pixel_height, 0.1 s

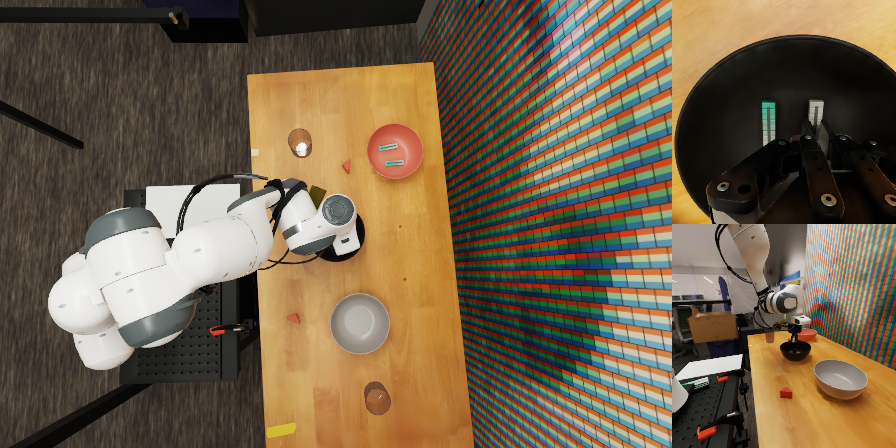R 8 1219 124, -1 100 0, 42 1 91, 12. Camera 1246, 1 99 11, 100 -1 0

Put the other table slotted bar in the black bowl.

R338226020500498499488
